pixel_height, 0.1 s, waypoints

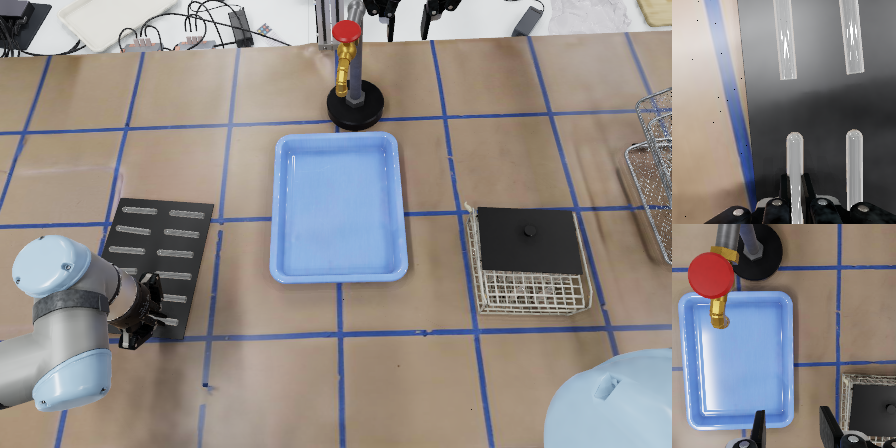R 77 398 446, 0 100 0, 100 0 3, 40. L -350 780 164, 1 100 0, 15 0 99, 10. Camera 806, -3 91 41, 100 3 0

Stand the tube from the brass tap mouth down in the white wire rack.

R407029407500500500490 L157300087500501501490
